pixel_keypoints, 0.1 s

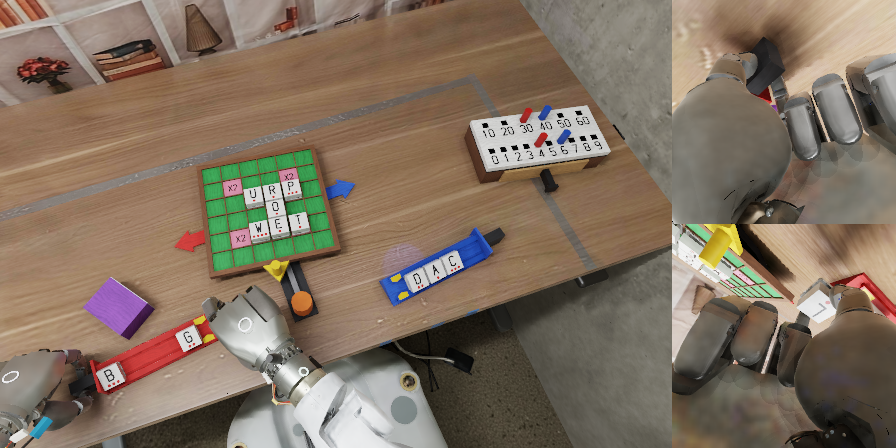R -173 152 736, -24 -2 97, 40 91 11, 30, tips -62 -144 230, -60 -183 231, -30 -138 133, -6 -138 135, 8 -150 123. L -395 255 722, 0 44 90, -48 -79 39, 15, tips -60 153 217, -62 179 220, -35 150 122, -17 156 123, 5 158 114. Camera 783, 0 -44 -90

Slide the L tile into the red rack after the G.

R394673509389626508399660507t500501500i500500500 L208724500249727499254754501i500500500
